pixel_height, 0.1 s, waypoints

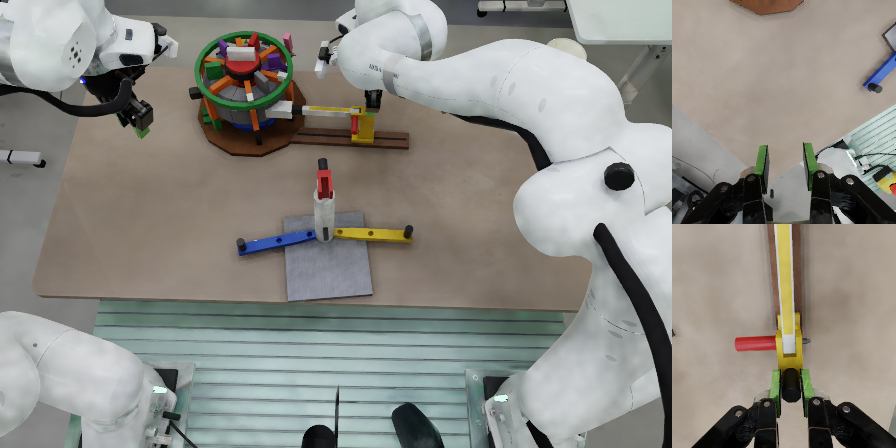R 88 910 717, 0 100 -1, 5 1 100, 17. L -342 769 560, 0 100 -1, 80 0 -60, 38. Camera 1036, 1 90 44, 100 -1 0

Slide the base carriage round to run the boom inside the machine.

R367106125500500499483 L133125267500500500501
